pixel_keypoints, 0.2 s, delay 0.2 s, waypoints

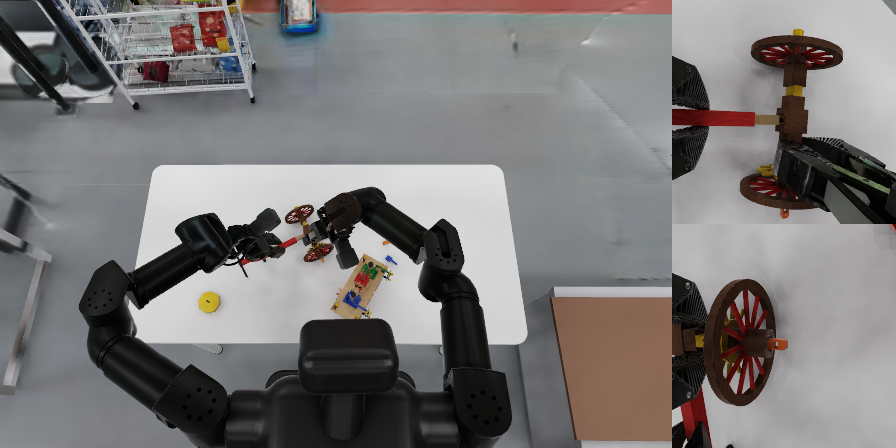R -72 47 1373, -32 25 92, -85 36 -39, 21. L -170 68 1361, 43 9 90, 51 80 -33, 14. Camera 1346, -1 -37 -93

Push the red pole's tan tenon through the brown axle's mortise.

R487510499479522496473526502 L421530498445537500442530497
